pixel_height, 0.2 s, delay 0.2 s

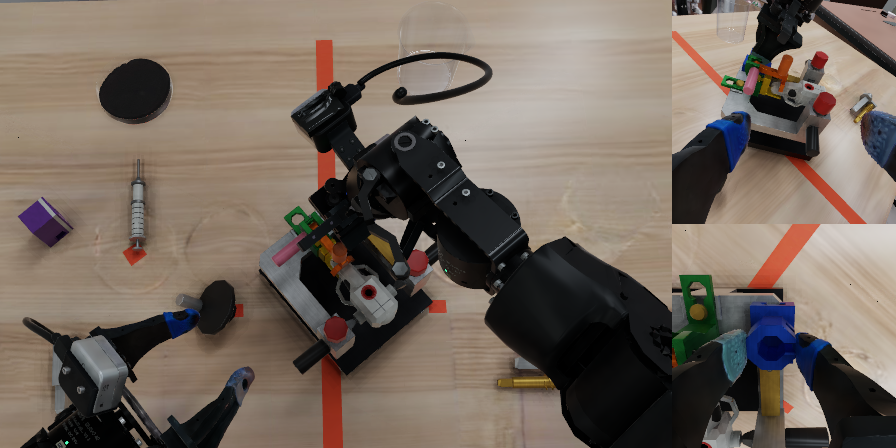R 19 729 256, -17 96 21, 77 0 64, 30. L -98 649 100, 75 16 65, 66 -31 -68, 69. Camera 816, 0 95 30, 100 0 0

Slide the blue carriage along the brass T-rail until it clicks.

R358210084497500498470 L220344167500500500501
